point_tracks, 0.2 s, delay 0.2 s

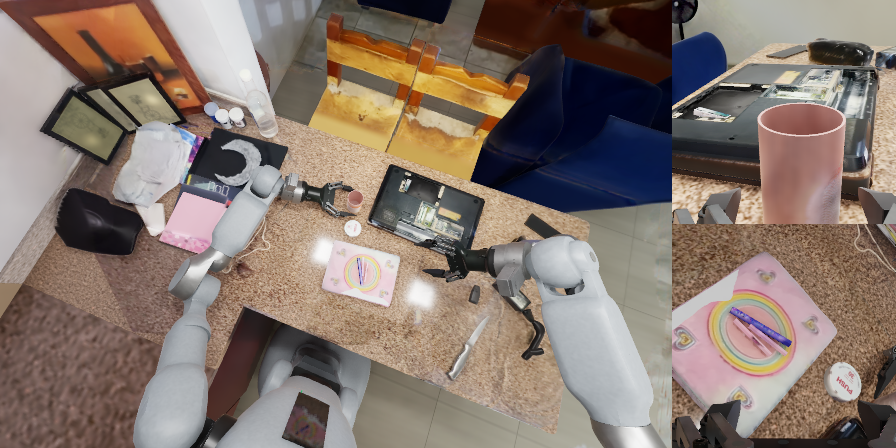R 223 90 732, -67 5 74, -37 -89 -27, 77. L 68 -68 919, 96 19 23, -13 96 -23, 78. Camera 916, 0 -24 -97
0: (466.6, 260.1, 0.643)
1: (425.6, 273.5, 0.746)
2: (415.0, 242.1, 0.719)
10: (321.5, 196.0, 0.891)
11: (354.7, 217.7, 0.907)
12: (358.1, 189.8, 0.930)

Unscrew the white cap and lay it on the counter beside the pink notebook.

0: (466.7, 260.2, 0.643)
1: (425.7, 273.7, 0.746)
2: (415.0, 242.0, 0.719)
10: (304.7, 192.0, 0.876)
11: (338.9, 214.2, 0.892)
12: (342.8, 185.9, 0.915)
